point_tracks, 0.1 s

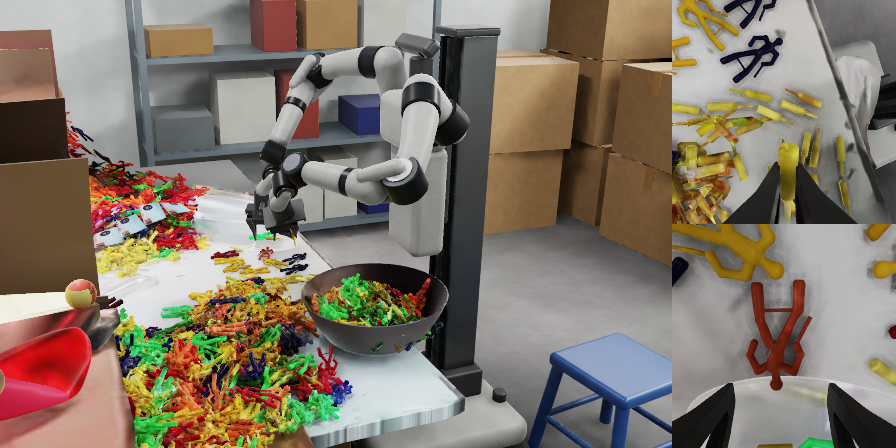R -206 36 2180, -1 94 34, -100 -2 3, 51. L -110 25 1917, 21 58 79, 96 -25 -7, 8. Camera 836, 0 -94 -34
0: (264.0, 196.9, 2.140)
1: (277.3, 236.6, 2.179)
2: (252.8, 236.2, 2.181)
10: (280.4, 205.6, 1.823)
11: (298.2, 232.5, 1.916)
12: (287.7, 235.2, 1.918)

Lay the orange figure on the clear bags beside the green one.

0: (265.0, 197.8, 2.140)
1: (278.7, 237.5, 2.180)
2: (253.6, 237.1, 2.182)
10: (280.9, 205.4, 1.820)
11: (297.2, 232.2, 1.915)
12: (289.0, 234.4, 1.916)
